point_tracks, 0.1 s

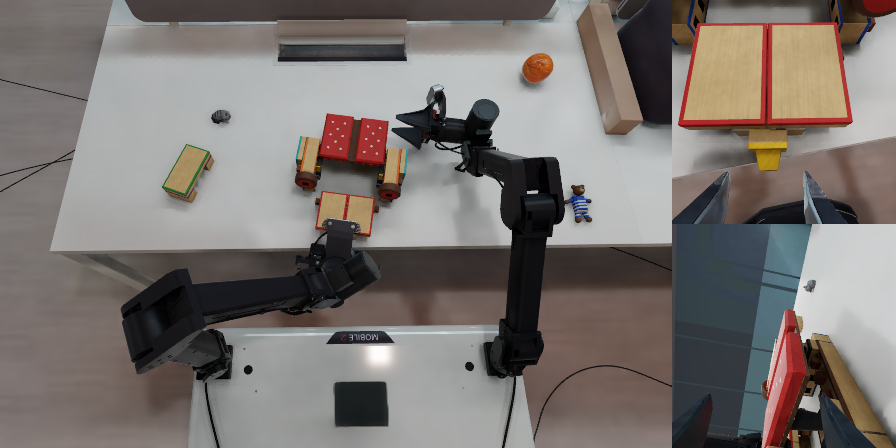R 151 -235 955, -99 -13 4, 2 17 99, 72. L 10 56 893, 10 -37 92, 99 14 -5, 49. Camera 907, 1 -36 -93
0: (450.7, 130.9, 0.950)
1: (402.6, 116.4, 0.910)
2: (397.4, 132.3, 1.001)
10: (334.9, 275.7, 0.782)
11: (356.1, 251.4, 0.891)
12: (325.2, 246.9, 0.895)

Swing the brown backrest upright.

0: (450.7, 130.9, 0.950)
1: (402.6, 116.5, 0.910)
2: (397.4, 132.3, 1.000)
10: (335.1, 274.9, 0.782)
11: (355.9, 249.2, 0.890)
12: (324.9, 245.0, 0.893)
